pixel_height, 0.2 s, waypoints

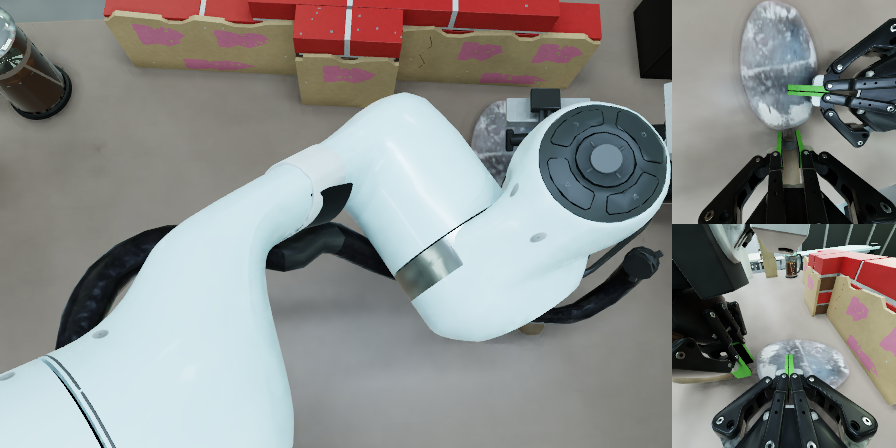R 227 611 234, -92 37 14, 15 1 99, 0. L 209 614 159, 19 97 13, 98 -18 -4, 22. Camera 650, -1 96 27, 100 1 0

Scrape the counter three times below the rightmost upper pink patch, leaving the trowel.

R534164031499499499501 L528220036500500499478
